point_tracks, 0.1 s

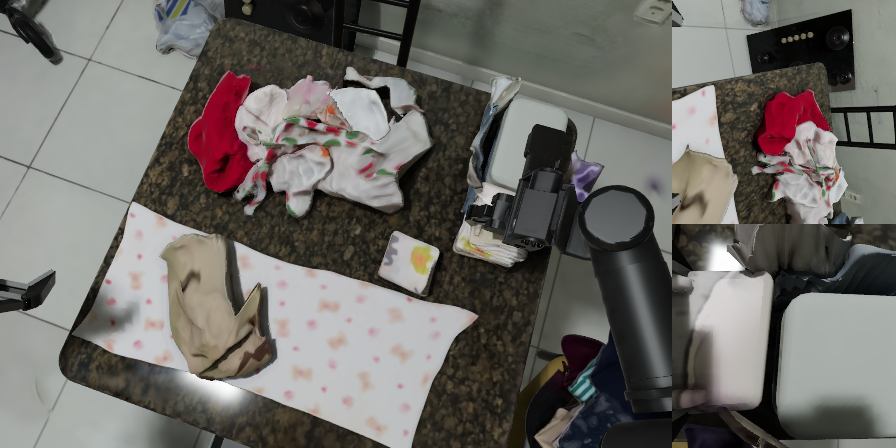R 273 4 904, 5 13 99, 96 28 -8, 82. L -424 35 758, 46 -45 76, 82 54 -18, 107. Camera 959, 0 -29 -96
0: (521.1, 216.4, 0.785)
1: (470.3, 217.9, 0.908)
2: (530.1, 235.1, 0.899)
10: (-54.2, 296.3, 0.667)
11: (65.9, 273.9, 0.747)
12: (0.4, 224.6, 0.770)

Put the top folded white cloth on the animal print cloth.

0: (520.7, 215.6, 0.783)
1: (472.7, 217.9, 0.906)
2: (527.0, 233.5, 0.898)
10: (-54.1, 296.3, 0.667)
11: (65.9, 274.0, 0.747)
12: (0.5, 224.6, 0.770)
